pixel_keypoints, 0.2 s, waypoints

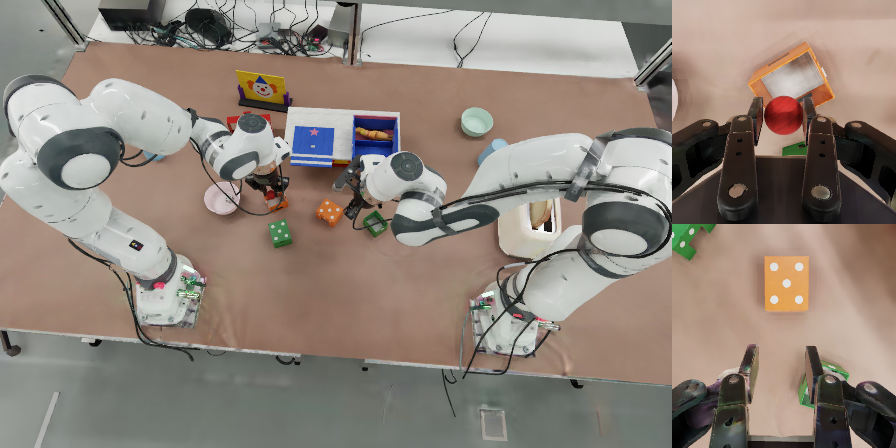R 48 -53 1130, -30 20 93, 56 -75 34, 34. L -214 -102 1244, -2 42 91, 100 8 -1, 31. Camera 1190, 2 -40 -92

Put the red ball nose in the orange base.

R531457500512482501520466499 L434425505441454505435453505
